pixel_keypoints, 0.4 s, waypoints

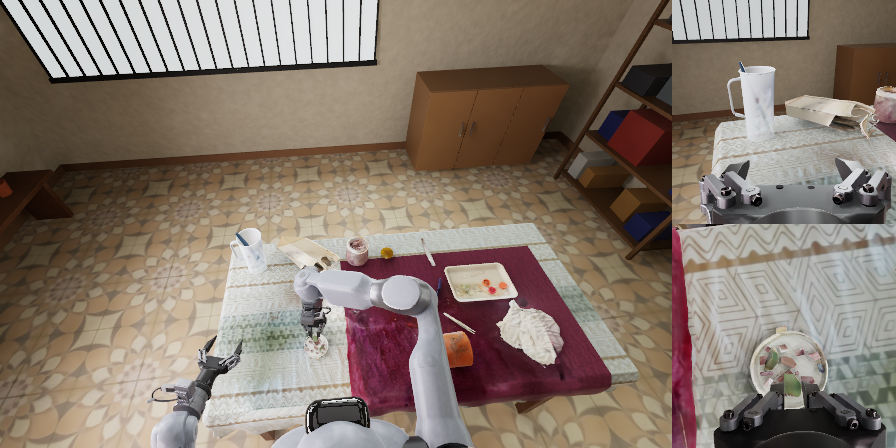R -79 427 1177, 1 80 60, -100 -3 5, 18. L -350 375 1023, 17 -48 86, 99 9 -14, 90. Camera 1193, -2 -68 -73

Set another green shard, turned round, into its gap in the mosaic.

R471650499477677502470681497
